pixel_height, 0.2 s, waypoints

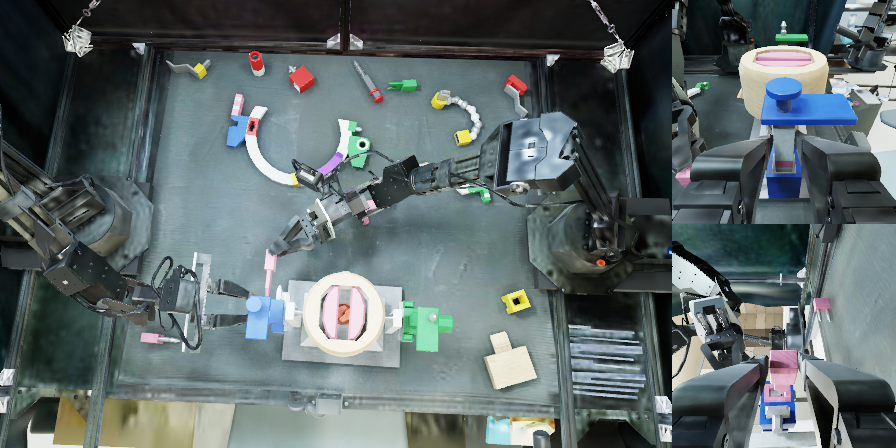R -112 892 200, -88 4 -46, 4 100 2, 22. L -129 835 94, 96 26 -7, -7 -1 -100, 16. Camera 1008, 0 96 27, 100 0 0

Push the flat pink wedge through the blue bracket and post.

R273255120500500501478 L259308170500500501484
